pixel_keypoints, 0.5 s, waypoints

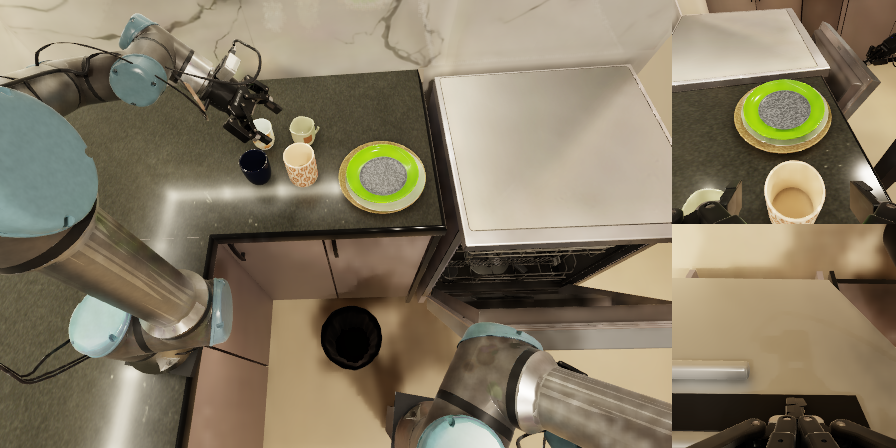R 493 316 849, 4 -40 92, -100 5 6, 0. L -140 -224 813, 74 40 54, -17 89 -42, 87. Camera 1662, -7 -44 -89

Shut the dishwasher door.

R730727501704668501699667501 L393309500434385498445327502
